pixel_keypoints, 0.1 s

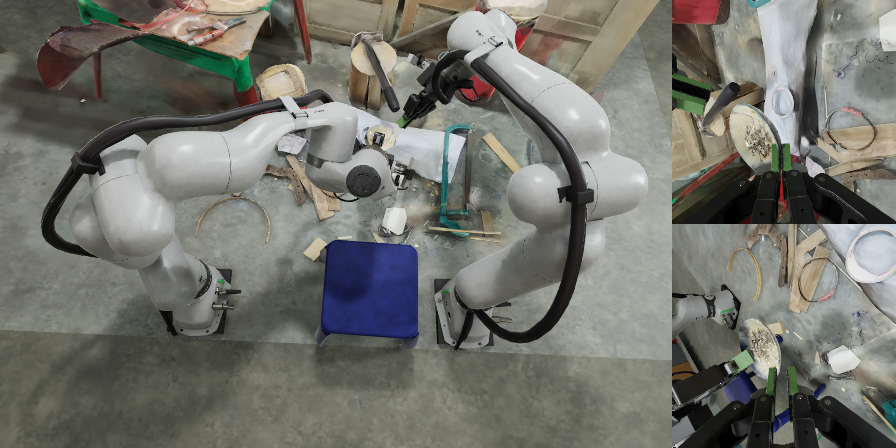R 191 -287 1104, -61 58 53, 60 -10 79, 15. L 110 -204 1100, 16 -35 92, -26 89 38, 6. Camera 1274, 2 -35 -94

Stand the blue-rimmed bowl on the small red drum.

R616288484580337483587339489 L534402503535393501536384504
